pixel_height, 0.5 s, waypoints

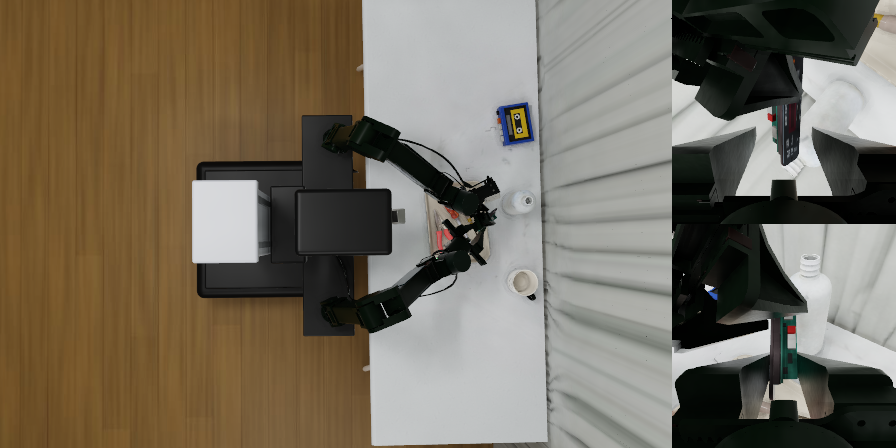R 435 1868 38, 67 41 63, 67 4 -74, 22. L 455 1846 66, 77 58 -28, -20 63 75, 52. Camera 2009, 1 100 2, 100 -1 0

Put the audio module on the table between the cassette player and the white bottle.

R480226141500500500485 L490217159499500500462
